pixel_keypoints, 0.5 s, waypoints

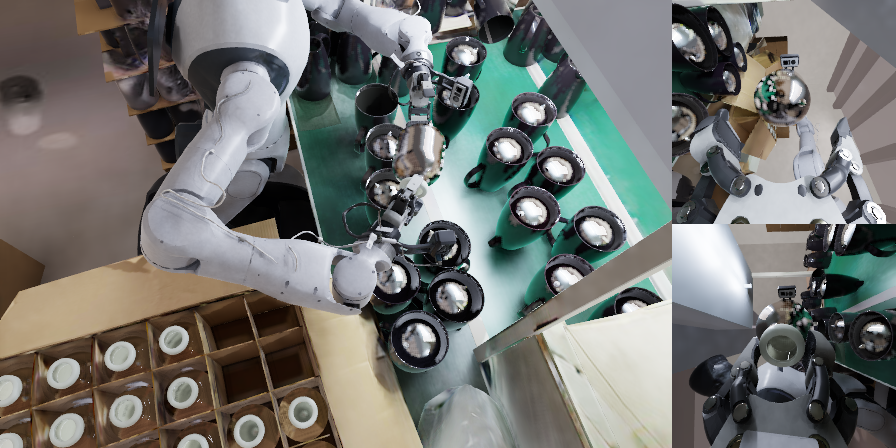R 160 -74 870, 54 -75 39, -1 45 89, 60. L 197 -229 950, 4 89 -45, 0 -45 -89, 120. Camera 1147, 0 -45 -89

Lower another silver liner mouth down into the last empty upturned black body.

R551513498581438519577453477 L578318468592348461579411472
